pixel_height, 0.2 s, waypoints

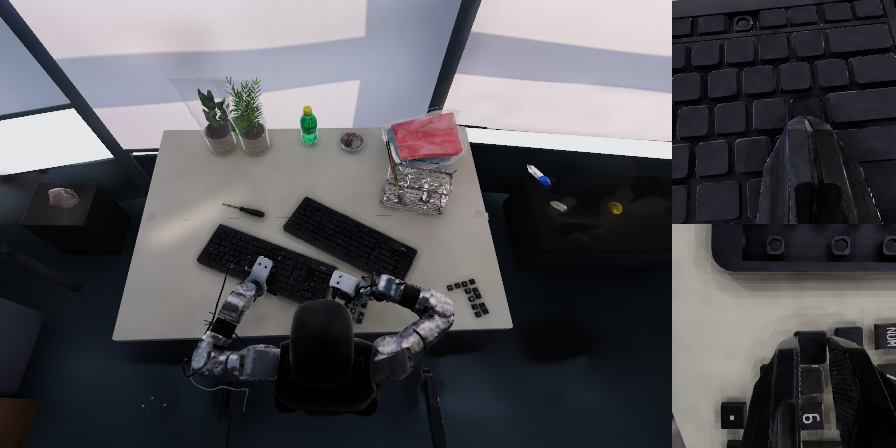R 31 1089 330, -49 86 16, 33 2 94, 14. L -187 1106 410, 33 65 68, 89 2 -45, 0. Camera 1129, 1 89 46, 100 -1 0

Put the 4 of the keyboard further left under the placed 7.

R343298014501499501486 L272280000489499502500
